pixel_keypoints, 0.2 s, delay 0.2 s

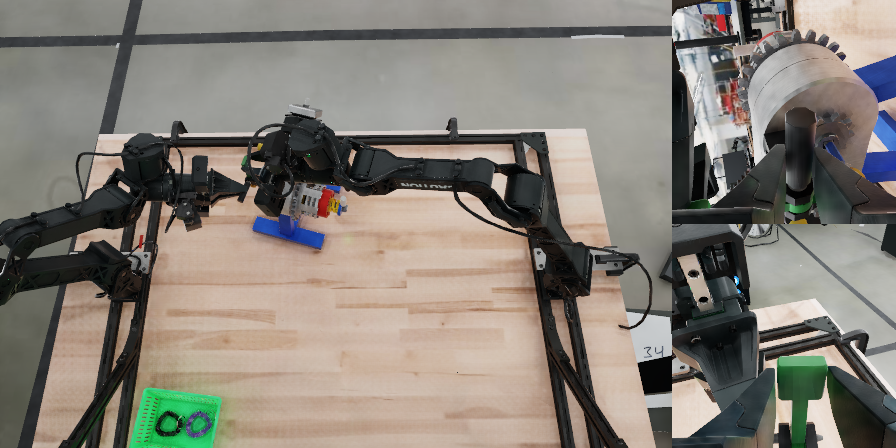R -163 -114 925, -90 -11 42, 28 -89 35, 24. L -189 -69 969, 97 2 22, -22 30 93, 11. Camera 1053, -3 -38 -92

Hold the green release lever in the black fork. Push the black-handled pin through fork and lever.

R476418498417424500424399498 L344444501406454506407441494
